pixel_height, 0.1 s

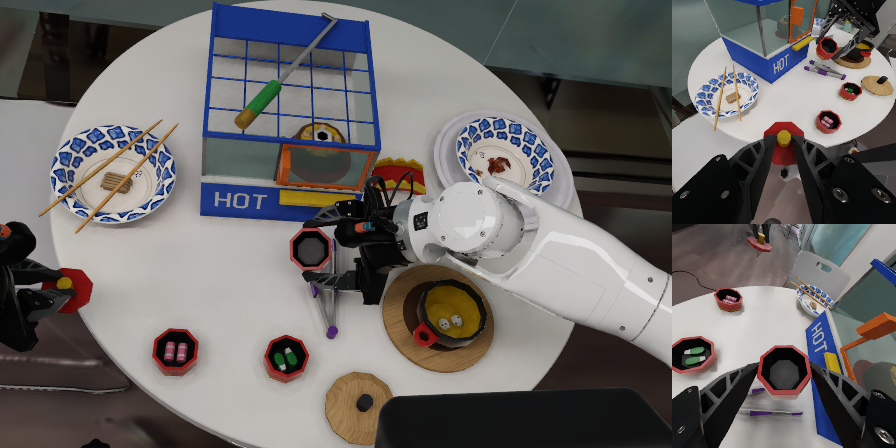R 110 759 435, -73 65 21, -6 -36 93, 55. L -183 731 341, 50 72 48, 69 1 -72, 16. Camera 856, 16 83 53, 98 -19 0

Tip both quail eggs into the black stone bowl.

R295250091491503506460 L063285125500500500484
